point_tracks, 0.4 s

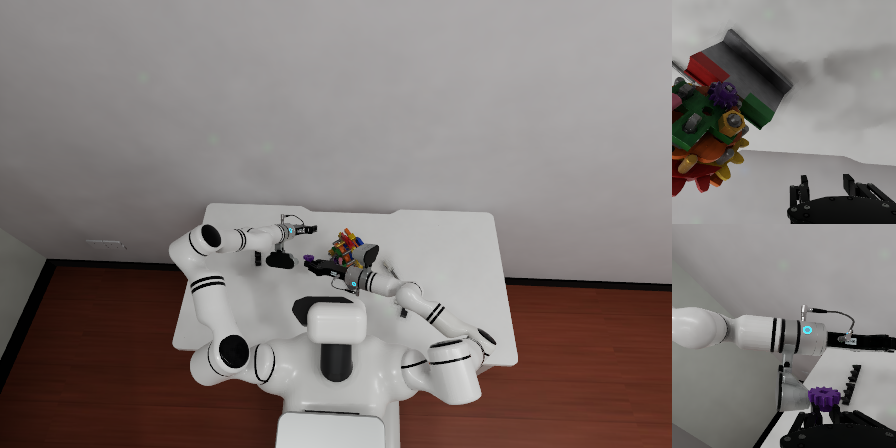R -82 120 1209, -87 -21 44, 48 -19 86, 15. L -97 12 1379, 40 -9 91, -92 -8 39, 46. Camera 1373, -2 -50 -87
0: (343.7, 273.5, 1.156)
1: (306.1, 264.8, 1.194)
2: (312.2, 261.6, 1.224)
10: (291.0, 231.2, 1.270)
11: (299.9, 226.8, 1.392)
12: (316.6, 228.4, 1.366)

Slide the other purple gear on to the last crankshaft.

0: (343.1, 275.1, 1.158)
1: (310.3, 263.1, 1.218)
2: (314.3, 263.0, 1.235)
10: (291.0, 231.1, 1.269)
11: (299.9, 226.8, 1.392)
12: (316.7, 228.3, 1.366)
